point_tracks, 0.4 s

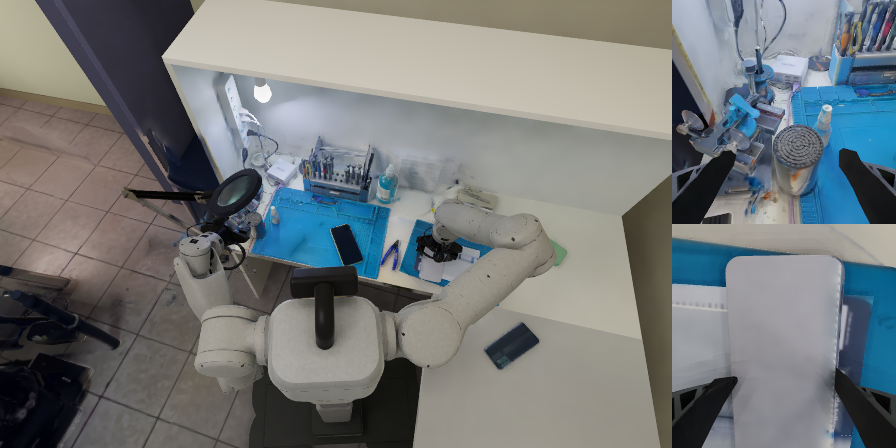R 342 120 1326, 2 53 85, -96 -22 16, 77. L -325 -9 1243, 21 -39 90, 97 23 -13, 82. Camera 1215, -2 -52 -85
0: (440.7, 241.6, 1.224)
1: (447.2, 261.5, 1.318)
2: (419.5, 254.9, 1.334)
10: (219.7, 236.5, 1.136)
11: (252.0, 224.7, 1.237)
12: (223.1, 217.7, 1.250)

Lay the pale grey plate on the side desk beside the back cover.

0: (440.7, 242.0, 1.223)
1: (446.3, 261.6, 1.318)
2: (420.5, 255.5, 1.333)
